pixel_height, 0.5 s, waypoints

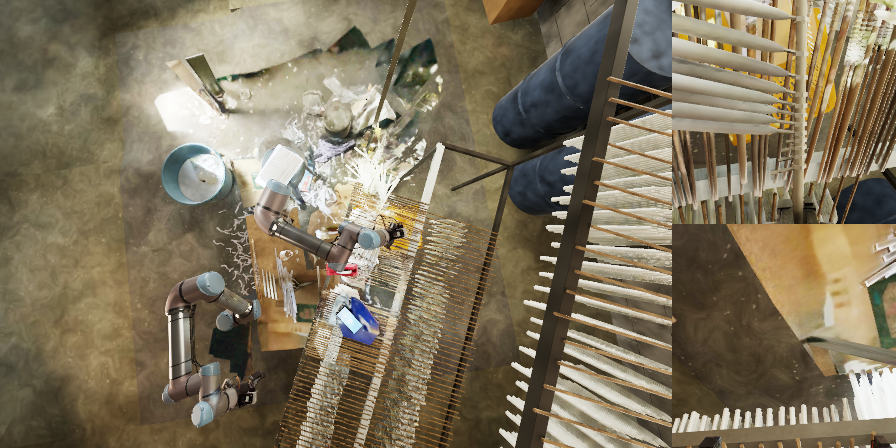R -382 1086 -739, 44 87 -23, 43 2 90, 88. L 306 1036 20, 60 79 10, 21 -28 94, 8. Camera 1510, 0 100 7, 100 0 0

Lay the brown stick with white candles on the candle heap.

L394232344482498540492
